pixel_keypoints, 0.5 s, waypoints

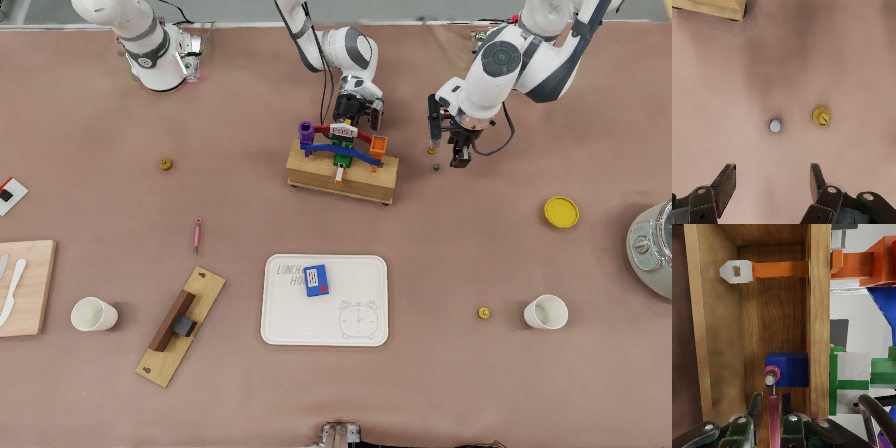R -5 -170 1094, -26 94 -24, -2 -25 -97, 16. L 303 -183 1081, 1 33 94, -1 -94 33, 60. Camera 1050, -2 -33 -94

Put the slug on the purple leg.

R510343500498408504498398497 L617365522605386517606418523
